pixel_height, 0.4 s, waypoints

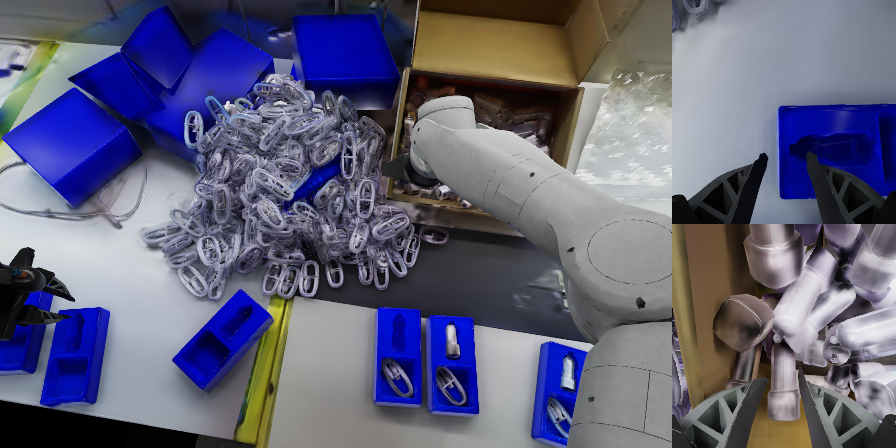R 153 759 478, -3 94 33, 100 0 8, 28. L -474 781 226, 34 94 2, 7 0 -100, 35. Camera 838, 0 90 45, 100 0 0

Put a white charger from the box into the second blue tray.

R413180070500500500478 L068306057502499500501
